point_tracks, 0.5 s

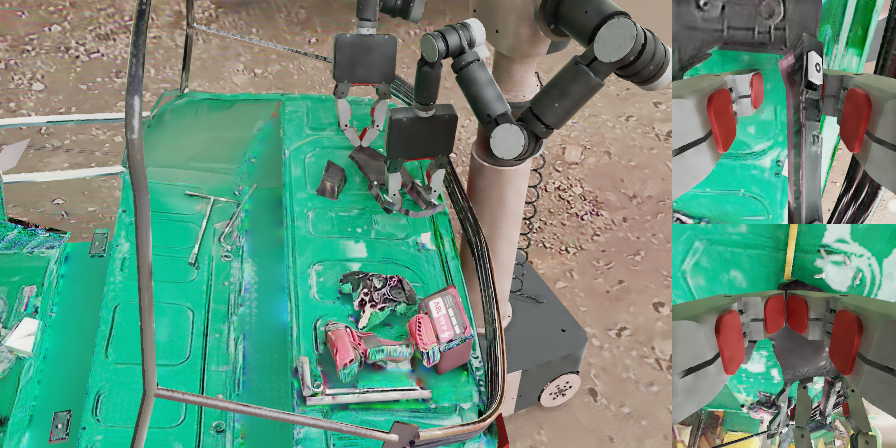R 55 -188 2219, -5 96 27, 99 0 16, 8. L 169 -45 2105, -5 72 69, 99 -7 15, 56. Camera 1344, 0 -76 -65
0: (362.0, 95.1, 2.186)
1: (353.4, 145.2, 2.216)
2: (365.0, 145.4, 2.221)
10: (416.3, 163.3, 2.023)
11: (426.5, 202.9, 2.111)
12: (394.0, 205.0, 2.100)

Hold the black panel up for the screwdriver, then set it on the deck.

0: (362.0, 95.1, 2.186)
1: (353.4, 145.2, 2.216)
2: (364.9, 145.4, 2.221)
10: (423.2, 162.2, 2.028)
11: (430.3, 202.0, 2.115)
12: (403.7, 203.8, 2.106)
